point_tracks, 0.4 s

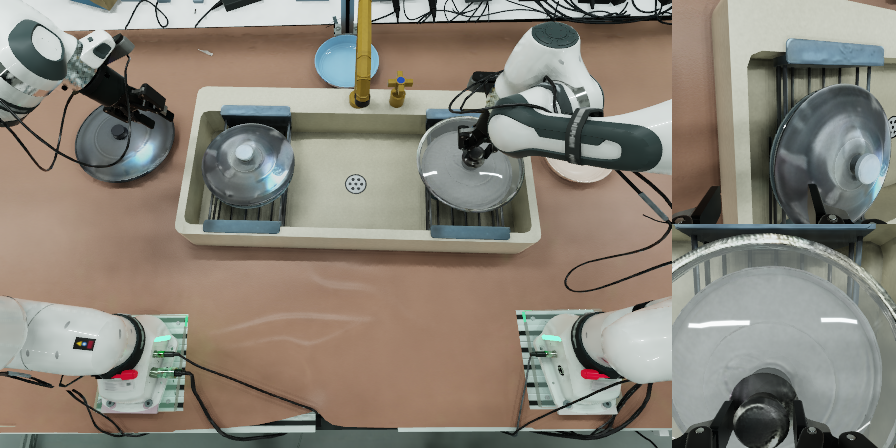R 333 -168 944, -2 35 94, 100 4 0, 46. L -412 -243 934, 48 31 82, 88 -12 -46, 64. Camera 1035, -2 -32 -95
0: (496.3, 123.6, 0.831)
1: (462.5, 152.8, 0.943)
2: (490.3, 154.0, 0.944)
10: (112.8, 90.9, 0.836)
11: (173.1, 116.3, 0.915)
12: (148.9, 125.1, 0.954)

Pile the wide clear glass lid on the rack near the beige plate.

0: (494.9, 125.8, 0.836)
1: (471.0, 154.5, 0.949)
2: (481.8, 154.8, 0.949)
10: (97.2, 85.3, 0.862)
11: (153.3, 113.6, 0.956)
12: (126.0, 119.2, 0.982)
